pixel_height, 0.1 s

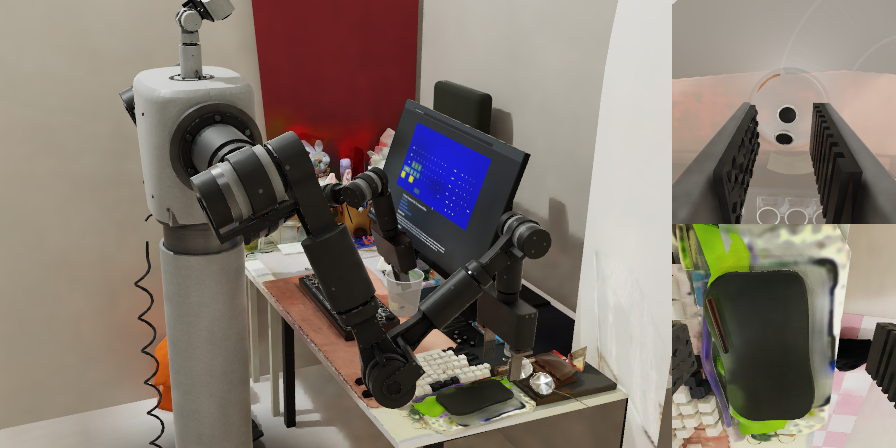R 322 789 1377, 0 100 0, 38 1 -93, 80. L 163 803 1787, 25 96 11, 38 0 -92, 24. Camera 884, 0 34 94, 100 0 0

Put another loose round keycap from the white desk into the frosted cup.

R501364093500500500500 L401264131500500499498
